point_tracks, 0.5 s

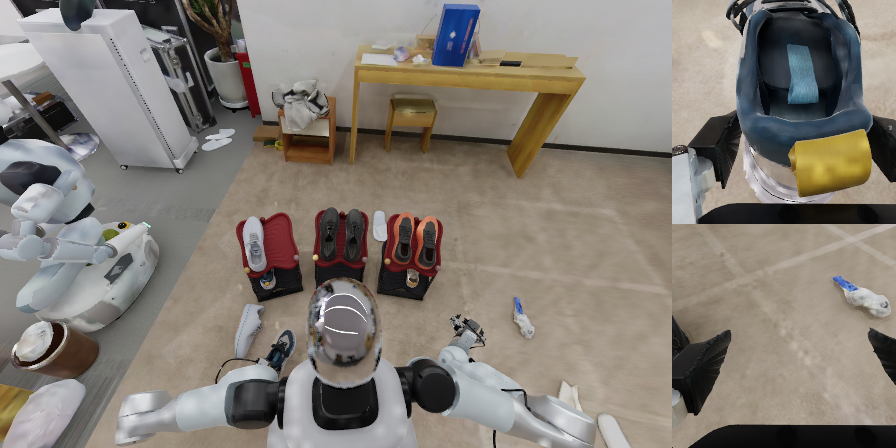R 591 425 1242, 58 -21 79, 75 51 -42, 93. L -285 644 1324, 31 -4 95, 89 35 -28, 74. Camera 1557, 0 -64 -77
0: (464.9, 335.3, 1.148)
1: (458.9, 312.8, 1.266)
2: (483.6, 329.7, 1.218)
10: (260.3, 375.9, 1.210)
11: (283.3, 366.8, 1.310)
12: (266.6, 357.1, 1.337)

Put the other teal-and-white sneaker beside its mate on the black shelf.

0: (464.8, 335.3, 1.148)
1: (458.9, 312.9, 1.266)
2: (483.6, 329.7, 1.218)
10: (261.6, 374.0, 1.212)
11: (280.5, 362.3, 1.320)
12: (270.9, 357.0, 1.334)
